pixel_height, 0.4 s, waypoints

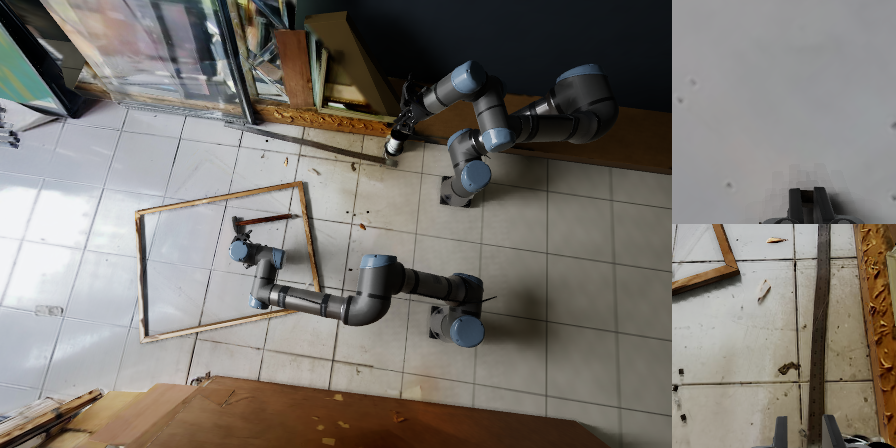R 215 948 549, -44 89 8, 16 0 99, 22. L -341 1348 114, 0 100 0, 75 0 66, 10. Camera 1368, 0 98 20, 100 0 0

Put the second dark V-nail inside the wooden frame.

R397124420 L261258021500500500490
